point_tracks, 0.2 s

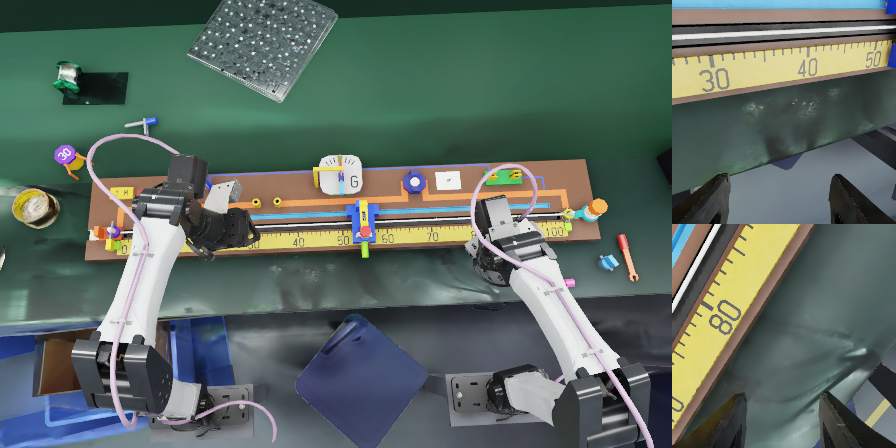R 315 65 986, 20 7 98, 60 78 -17, 35. L -178 26 941, 44 21 87, 90 -14 -42, 46. Camera 1084, 0 -27 -96
0: (497.6, 255.7, 0.869)
1: (481.2, 245.3, 0.991)
2: (498.8, 266.7, 0.982)
10: (202.7, 224.7, 0.837)
11: (258.6, 235.4, 0.928)
12: (230.9, 239.7, 0.955)

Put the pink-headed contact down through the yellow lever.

0: (515.7, 261.1, 0.883)
1: (497.4, 254.1, 1.005)
2: (512.3, 276.6, 0.994)
10: (202.7, 224.7, 0.836)
11: (258.6, 235.4, 0.927)
12: (230.8, 239.7, 0.955)
